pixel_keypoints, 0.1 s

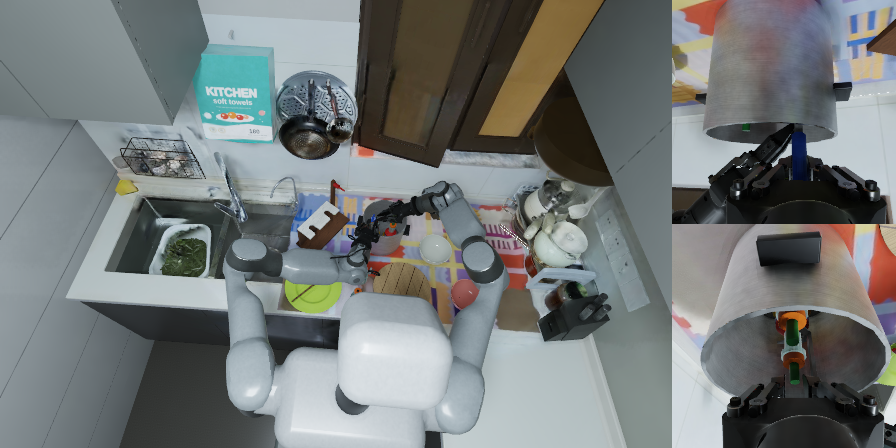R 172 -26 1422, -70 21 69, -26 82 -51, 22. L 147 -17 1368, 33 -55 77, -93 -32 18, 17. Camera 1349, 2 -52 -85

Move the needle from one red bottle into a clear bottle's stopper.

R566481503543486501541496505 L529520500535492499540495501
